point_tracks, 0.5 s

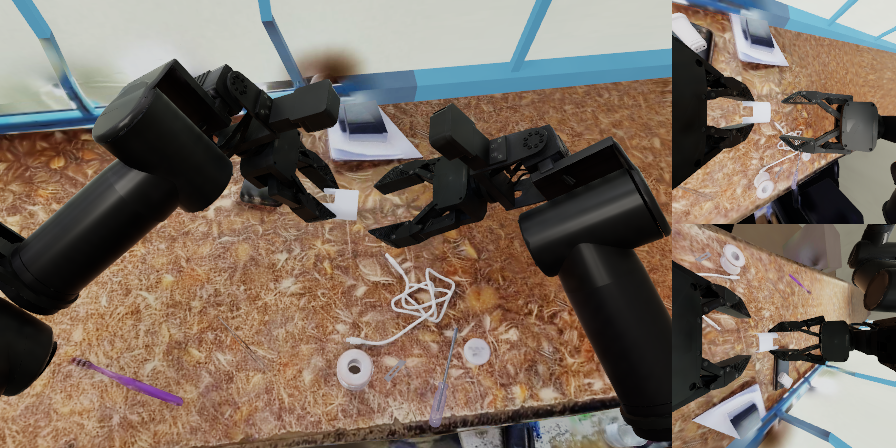R 62 -18 704, -73 21 65, 15 -88 45, 71. L -13 -34 721, 53 43 73, -10 89 -45, 43. Camera 740, 0 -46 -89
0: (449.7, 191.2, 0.626)
1: (374.3, 239.6, 0.683)
2: (380.9, 185.7, 0.724)
10: (278.5, 159.2, 0.633)
11: (324.9, 219.8, 0.707)
12: (329.3, 183.7, 0.735)

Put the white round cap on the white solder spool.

0: (514.7, 264.2, 0.600)
1: (436.5, 307.2, 0.669)
2: (441.9, 253.4, 0.707)
10: (212.5, 152.2, 0.676)
11: (266.4, 180.6, 0.775)
12: (262.1, 171.2, 0.783)
